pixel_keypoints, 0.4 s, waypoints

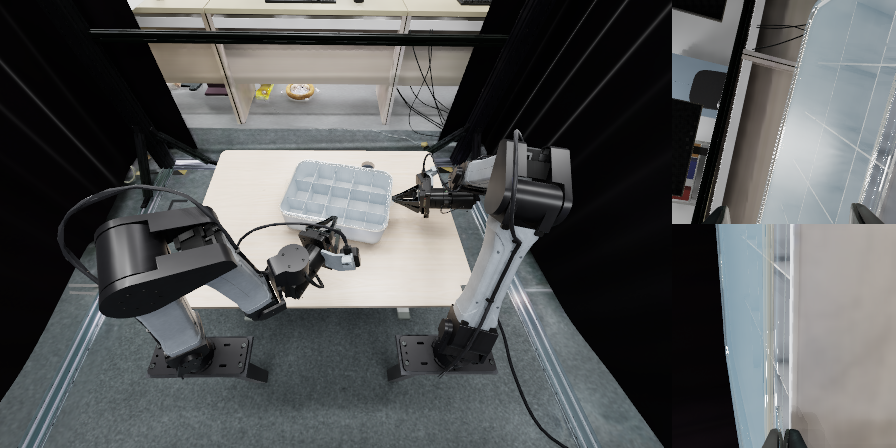R 177 -74 735, -95 -4 31, 23 59 77, 2. L -4 6 623, 48 -67 57, 21 72 66, 39. Camera 647, 1 -57 -82

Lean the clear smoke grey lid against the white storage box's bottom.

R605463491561461499561466489 L472559500501514496496493504
